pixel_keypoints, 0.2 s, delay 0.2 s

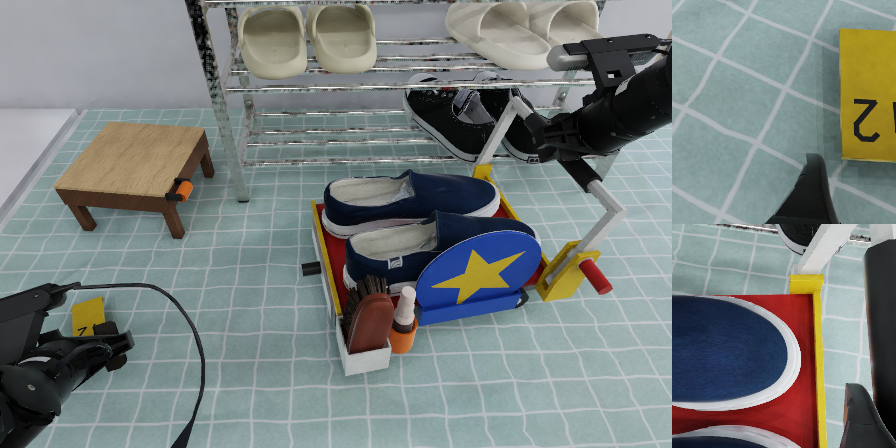R 284 -95 548, -10 16 98, 98 -15 13, 26. L -319 156 536, -28 4 96, 91 -30 28, 65. Camera 538, -1 -69 -72

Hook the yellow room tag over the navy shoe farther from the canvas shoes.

R793331502704394501739386502 L219712555284655541219690546
